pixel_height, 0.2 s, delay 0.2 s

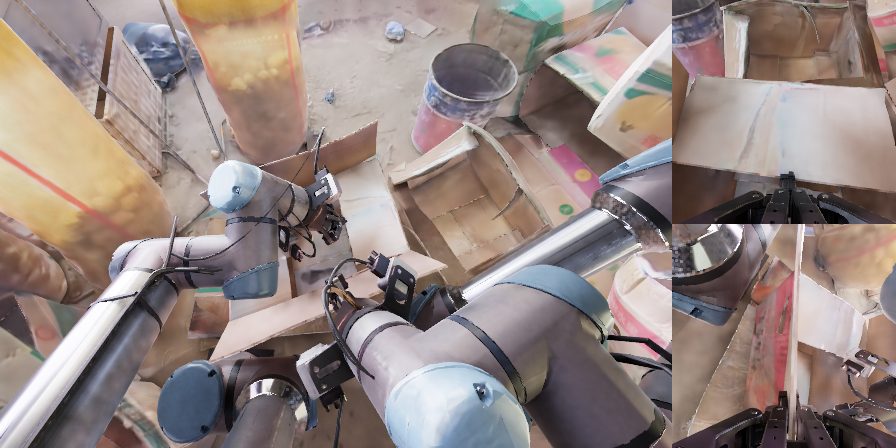R -5 479 79, -26 88 40, -39 -48 78, 6. L -1 580 279, 50 84 22, 32 5 -94, 0. Camera 941, -2 90 43, 100 2 0

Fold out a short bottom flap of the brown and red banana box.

R338302463500500500494 L363200443501500500499
